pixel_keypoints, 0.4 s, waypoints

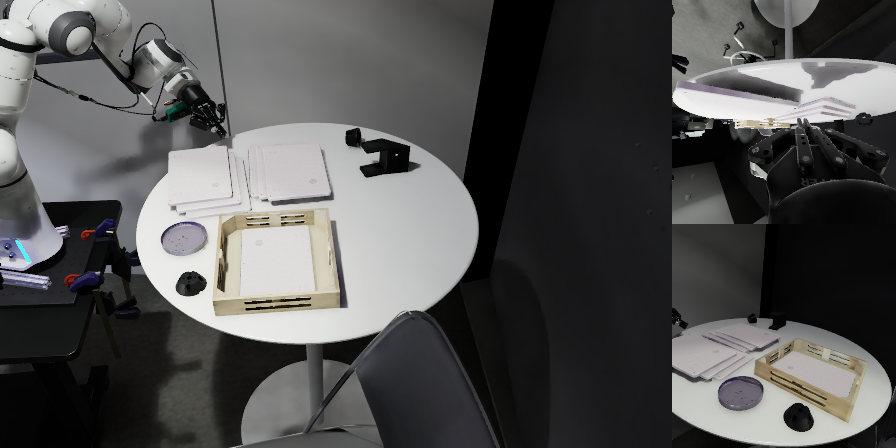R -345 -276 1776, 61 78 -14, 72 -47 51, 7. Camera 1006, 0 -76 -65

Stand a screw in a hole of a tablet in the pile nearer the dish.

R362316494381362493386360491
